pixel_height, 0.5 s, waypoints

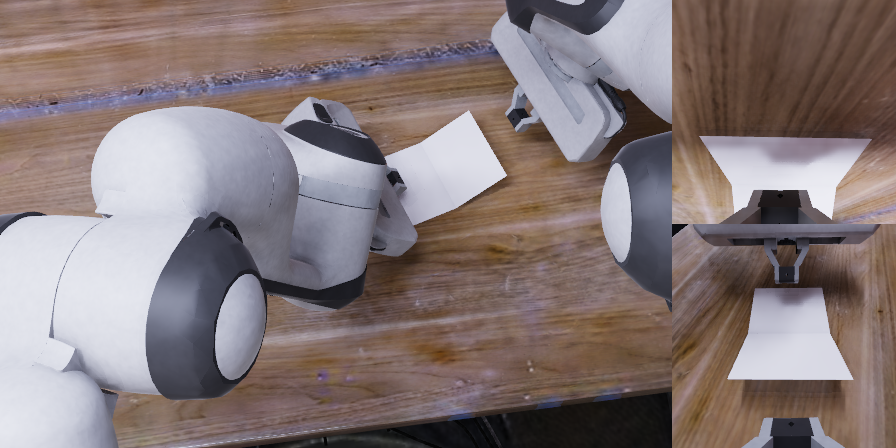R 221 1071 660, -45 87 -21, -42 0 91, 0. L 69 1104 590, 64 71 29, -41 1 91, 0. Camera 1142, 0 90 44, 100 0 0

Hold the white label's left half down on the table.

R508129049500502500500 L390187021500501500500
